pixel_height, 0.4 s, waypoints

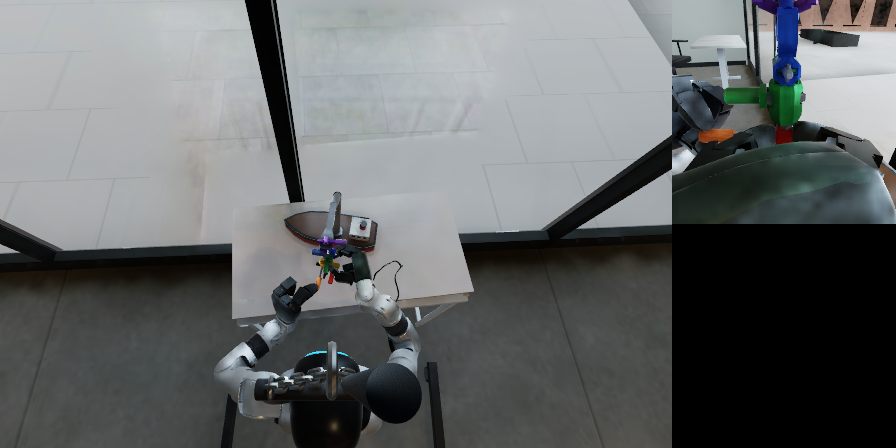R -8 872 293, -96 12 23, 23 -2 97, 12, tips -28 77 130, -23 90 127, -57 44 58. L -46 883 228, 83 -8 55, -4 -100 -8, 10, tips 21 70 119, 21 82 123, 50 34 46. Camera 1100, 1 91 42, 100 -1 0

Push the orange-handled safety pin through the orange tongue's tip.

R330262228500500500488t500500500i500500500 L315283215504500501490t500500500i500500500
